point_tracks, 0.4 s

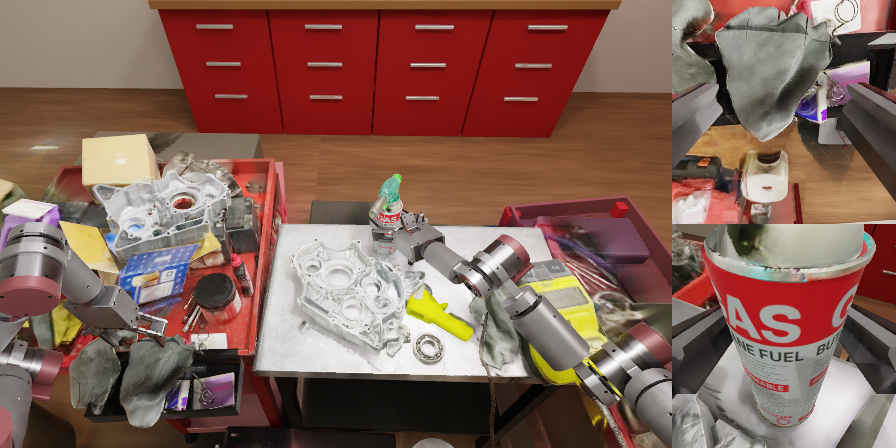R 127 -17 999, -34 -35 87, 92 -32 23, 66. L -399 244 804, 2 63 78, 100 1 -3, 82. Camera 857, -1 -66 -75
0: (409.9, 234.9, 0.894)
1: (370.9, 222.7, 0.989)
2: (401.0, 212.1, 1.009)
10: (114.0, 317.1, 0.711)
11: (165.5, 343.6, 0.803)
12: (116.4, 342.8, 0.806)

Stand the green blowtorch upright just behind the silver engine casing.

0: (379.6, 225.0, 0.915)
1: (338.8, 219.5, 0.995)
2: (359.6, 206.6, 1.023)
10: (114.0, 317.1, 0.711)
11: (165.4, 343.6, 0.803)
12: (116.3, 342.8, 0.806)
